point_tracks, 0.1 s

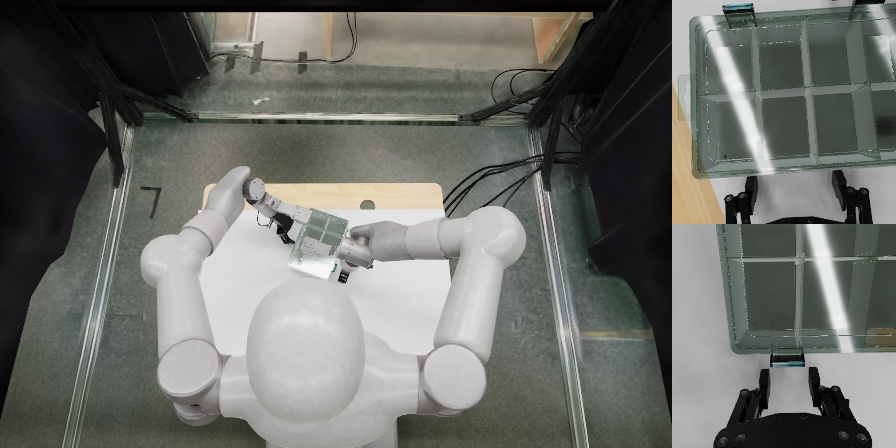R 25 142 1368, -11 28 95, 32 -90 30, 36. L -127 19 1425, 46 45 76, -36 88 -31, 70. Camera 1374, -1 -33 -94
0: (349.6, 263.3, 1.253)
1: (341.2, 280.0, 1.359)
2: (347.1, 262.7, 1.376)
10: (274.2, 211.9, 1.333)
11: (290.1, 242.8, 1.411)
12: (301.2, 217.5, 1.439)

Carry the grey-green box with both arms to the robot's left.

0: (364.7, 266.9, 1.264)
1: (346.3, 278.6, 1.368)
2: (352.4, 261.1, 1.384)
10: (273.9, 213.3, 1.332)
11: (289.8, 244.2, 1.410)
12: (301.0, 218.6, 1.437)
